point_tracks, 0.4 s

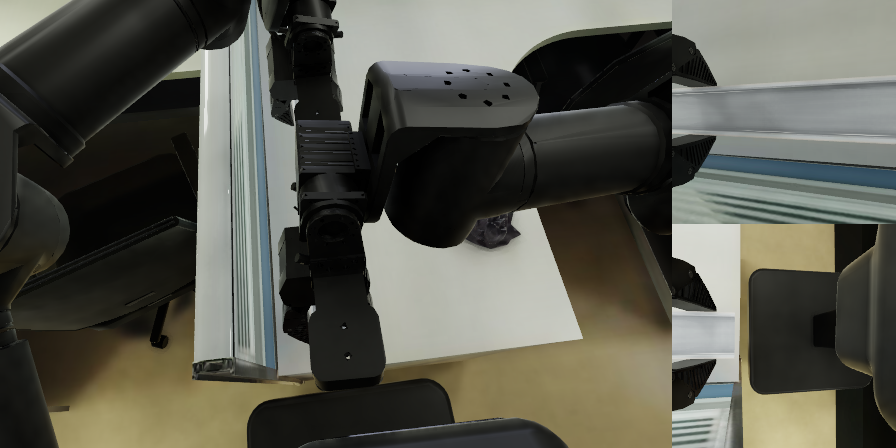R -7 128 475, 4 62 79, -99 11 -4, 46. L -44 -171 606, -2 10 100, -100 9 -3, 46. Camera 791, 0 -39 -92
0: (324.3, 278.8, 0.380)
1: (356.7, 325.1, 0.476)
2: (303.4, 331.4, 0.473)
10: (303.3, 78.2, 0.486)
11: (286.8, 116.0, 0.605)
12: (328.9, 112.6, 0.607)

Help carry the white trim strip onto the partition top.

0: (264.1, 241.9, 0.320)
1: (307.3, 303.3, 0.416)
2: (260.3, 309.0, 0.414)
10: (253.4, 20.7, 0.424)
11: (250.8, 74.3, 0.543)
12: (287.0, 71.3, 0.545)
